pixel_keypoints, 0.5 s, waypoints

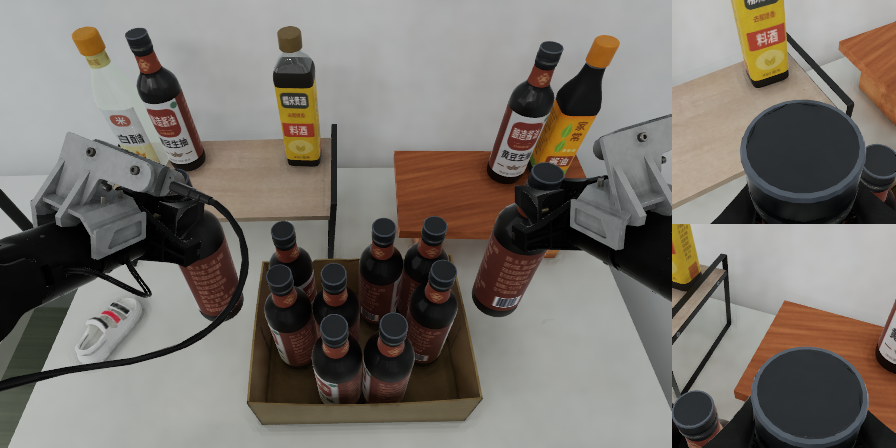R 216 -31 459, -25 -38 89, 95 -28 14, 30. L -166 -19 468, 40 -33 86, 89 35 -29, 27. Camera 708, -4 -61 -79

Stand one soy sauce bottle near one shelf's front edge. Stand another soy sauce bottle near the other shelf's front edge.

R748334530709274512743280483 L261297500317251512286254479
